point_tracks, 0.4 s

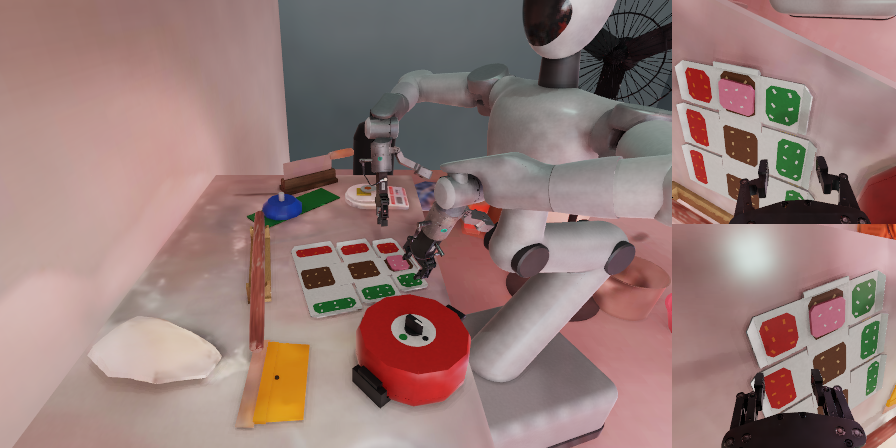R 133 -13 1134, 3 99 11, 9 11 -99, 48. L 182 95 927, -18 61 77, 36 77 -53, 49. Camera 646, -1 -86 -51
0: (381.8, 177.4, 1.120)
1: (380.0, 218.4, 1.167)
2: (384.8, 220.7, 1.100)
10: (432.3, 234.3, 0.835)
11: (420.6, 276.9, 0.909)
12: (406.9, 252.7, 0.945)

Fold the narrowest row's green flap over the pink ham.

0: (379.9, 176.0, 1.129)
1: (377.5, 216.9, 1.175)
2: (384.1, 218.8, 1.109)
10: (433.1, 234.4, 0.847)
11: (420.3, 276.2, 0.921)
12: (409.0, 252.0, 0.959)
